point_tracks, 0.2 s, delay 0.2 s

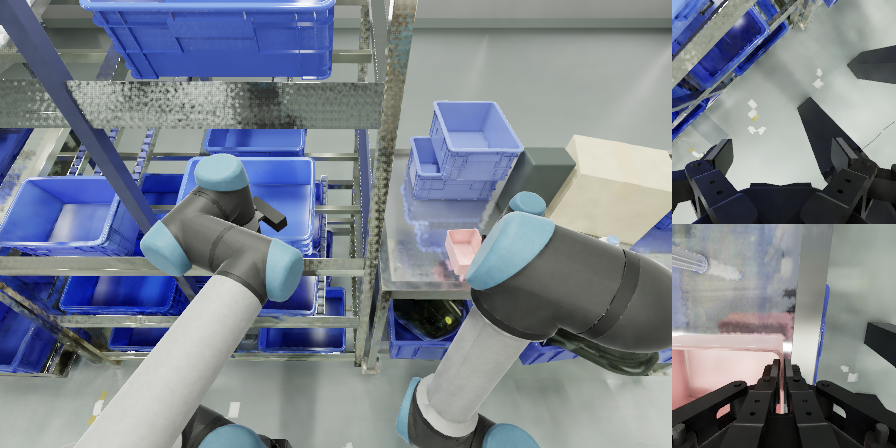R 459 124 1037, -1 59 81, 6 81 -59, 3. L -180 111 739, 0 67 74, 75 49 -44, 85. Camera 946, 0 -66 -75
0: (500.1, 242.8, 0.940)
1: (483.1, 260.6, 1.043)
2: (485.5, 267.2, 1.030)
10: (243.0, 239.9, 0.650)
11: (270.1, 288.1, 0.715)
12: (239.5, 261.7, 0.762)

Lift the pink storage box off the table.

0: (473.9, 252.7, 0.842)
1: (455.1, 273.0, 0.942)
2: (459.8, 278.7, 0.932)
10: (243.0, 240.0, 0.650)
11: (270.1, 288.1, 0.716)
12: (239.5, 261.8, 0.762)
